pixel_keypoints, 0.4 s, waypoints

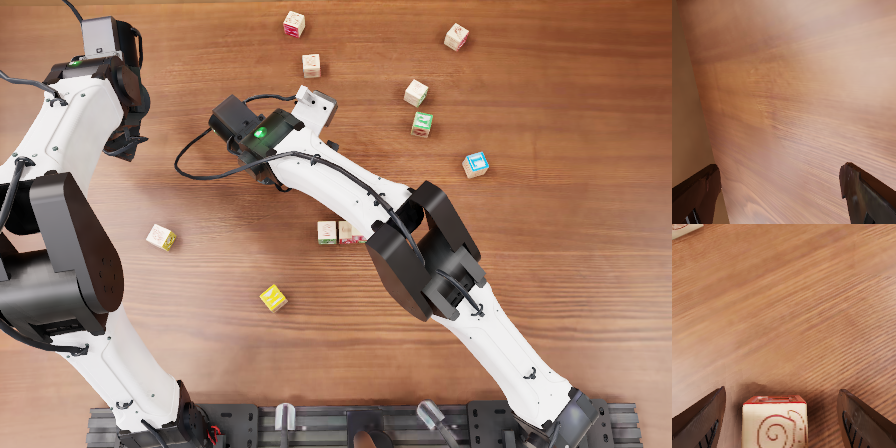R -36 -134 848, 31 -28 91, 88 43 -17, 63. L -389 -133 763, -65 11 75, 74 27 61, 73. Camera 787, -1 -30 -95

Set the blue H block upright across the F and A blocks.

R461353384462326403512367405 L276340499283389501217353498
